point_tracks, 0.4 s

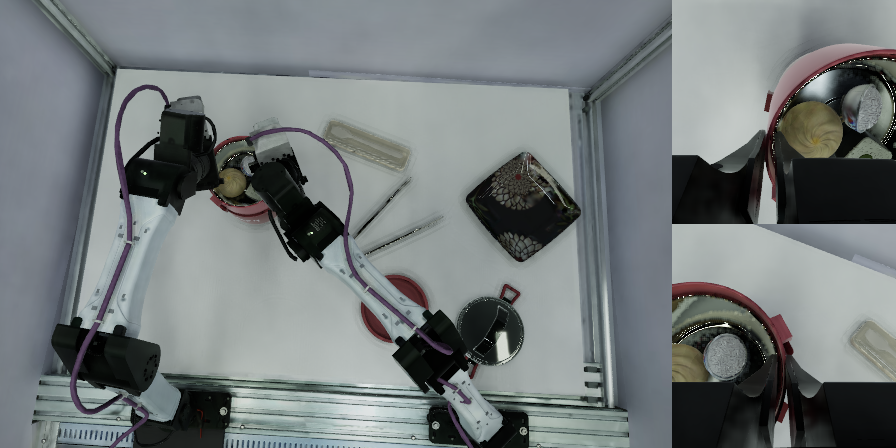R -121 -131 882, -33 -75 58, 93 -37 5, 9. L -250 -99 881, -7 -30 95, 99 -13 3, 9. Camera 1009, 0 -21 -98
0: (290.4, 200.9, 0.813)
1: (267.1, 159.6, 0.882)
2: (281.0, 154.3, 0.883)
10: (193.4, 187.0, 0.767)
11: (215.1, 172.4, 0.881)
12: (200.3, 174.3, 0.881)

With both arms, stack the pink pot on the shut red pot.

0: (290.5, 201.8, 0.814)
1: (261.9, 162.9, 0.883)
2: (286.0, 153.8, 0.887)
10: (194.0, 188.4, 0.769)
11: (214.0, 174.8, 0.884)
12: (203.8, 176.0, 0.883)
